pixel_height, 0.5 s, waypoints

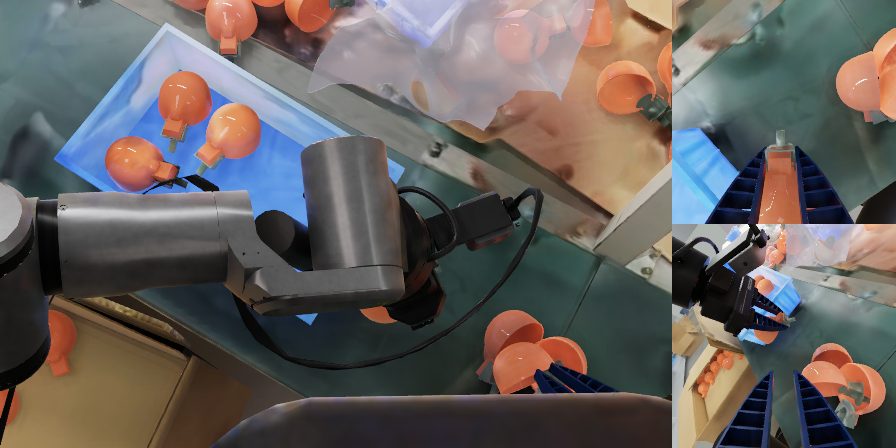R 202 786 88, -65 45 61, 73 60 33, 20. L 86 856 206, 28 96 10, 41 -3 -91, 26. Camera 930, 0 96 29, 100 0 0

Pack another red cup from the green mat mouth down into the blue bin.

R557421106484514497501 L343223120500449497474
